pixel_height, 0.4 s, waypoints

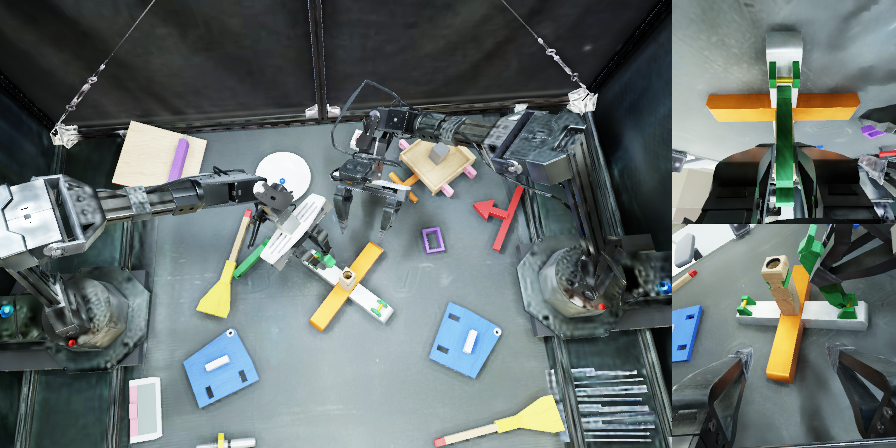R 41 898 284, -19 46 -87, -90 28 34, 67. L -29 886 223, 50 79 -36, 60 -2 80, 13. Camera 981, -1 95 32, 100 1 0

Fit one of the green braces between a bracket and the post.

R362233084500500500501 L324261092500500500487
